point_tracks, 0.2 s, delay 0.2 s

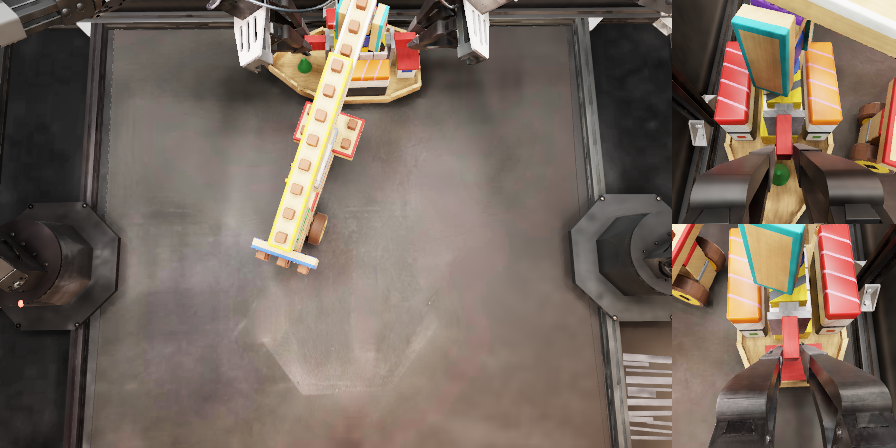R 117 -283 629, -71 13 70, -4 -99 14, 12. L -47 -277 627, 71 7 70, 3 99 -14, 11. Camera 697, 0 -13 -99
0: (489.5, -2.6, 0.546)
1: (414.0, 47.2, 0.627)
2: (412.6, 27.9, 0.632)
10: (234.8, 5.1, 0.542)
11: (304.8, 50.1, 0.624)
12: (304.3, 30.7, 0.629)

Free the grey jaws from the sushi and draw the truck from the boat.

0: (505.8, -20.2, 0.517)
1: (424.0, 31.4, 0.599)
2: (423.0, 15.5, 0.602)
10: (220.2, -13.2, 0.511)
11: (295.9, 32.3, 0.595)
12: (295.5, 19.3, 0.597)
